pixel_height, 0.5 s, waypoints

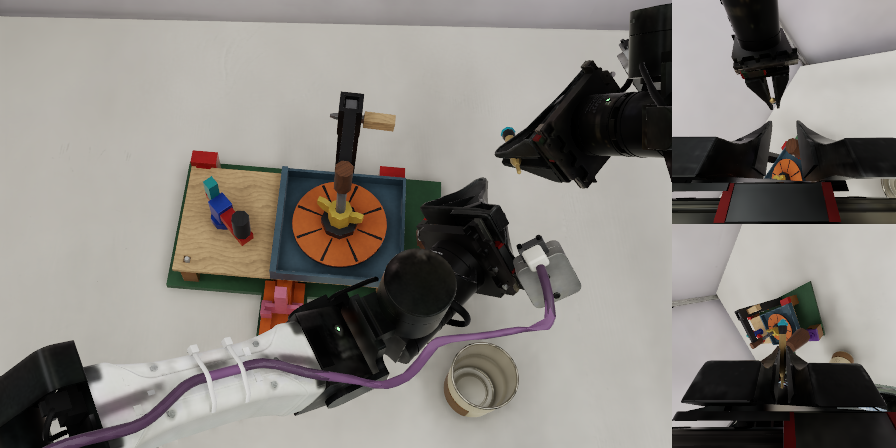R 214 612 395, -35 78 51, 68 59 -43, 9. L 184 615 331, 69 3 72, 54 64 -55, 39. Camera 863, 4 90 44, 100 -4 0

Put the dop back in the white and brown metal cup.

R512154230496512510491 L491203252500500499499
